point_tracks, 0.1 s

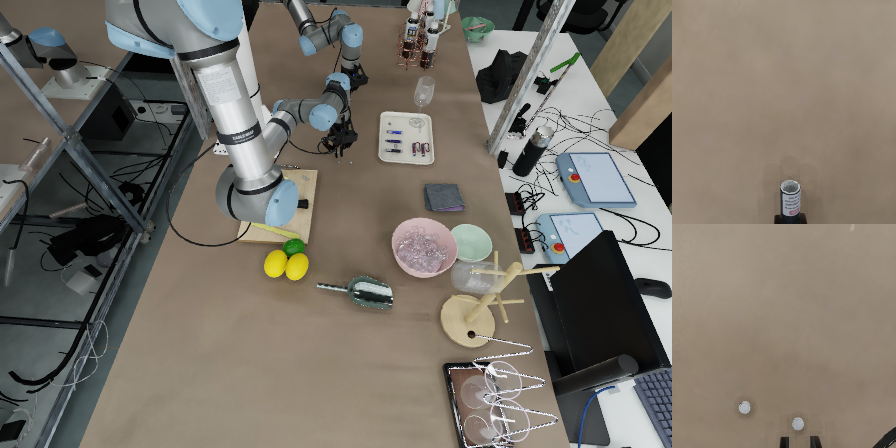R 10 -273 1364, 0 57 82, -96 22 -16, 18. L 51 -574 1577, -4 45 89, -92 33 -21, 12. Camera 1011, 0 -57 -82
0: (339.0, 129.3, 1.265)
1: (343.3, 152.9, 1.367)
2: (333.9, 154.7, 1.361)
10: (349.4, 74.2, 1.470)
11: (344.1, 97.2, 1.574)
12: (350.5, 95.4, 1.581)

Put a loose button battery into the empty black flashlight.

0: (339.0, 129.3, 1.265)
1: (343.3, 152.8, 1.367)
2: (334.0, 154.6, 1.361)
10: (343.7, 66.3, 1.427)
11: (343.0, 93.8, 1.519)
12: (347.3, 92.7, 1.522)
